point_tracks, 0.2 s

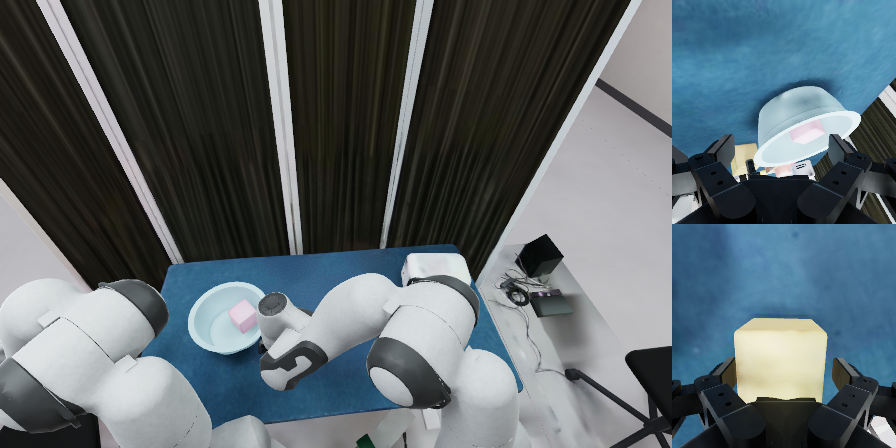R -156 418 1044, -2 70 71, 97 20 -17, 85. L -538 334 978, 63 22 75, -18 -89 41, 85. Camera 1106, 2 -69 -72
0: (280.7, 343.8, 0.959)
1: (268.4, 357.3, 1.053)
2: (300.8, 366.5, 1.036)
10: (98.4, 343.3, 0.889)
11: (147.6, 322.9, 1.000)
12: (145.9, 361.1, 0.957)

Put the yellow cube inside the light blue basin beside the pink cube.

0: (279.4, 344.0, 0.965)
1: (273.7, 358.7, 1.057)
2: (293.5, 364.4, 1.045)
10: (98.4, 343.3, 0.889)
11: (147.5, 323.0, 1.000)
12: (145.9, 361.0, 0.956)
